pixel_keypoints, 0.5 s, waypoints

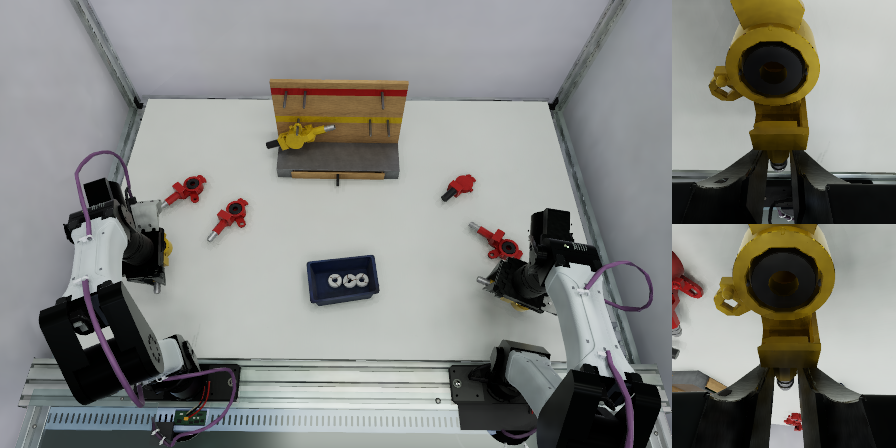R 314 123 921, 0 34 94, -40 86 -31, 17. L -362 110 932, 3 30 95, 99 -11 0, 17. Camera 938, 0 -50 -87

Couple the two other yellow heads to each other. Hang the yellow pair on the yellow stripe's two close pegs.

R670606447633588452631604463 L320565481362555483353551488
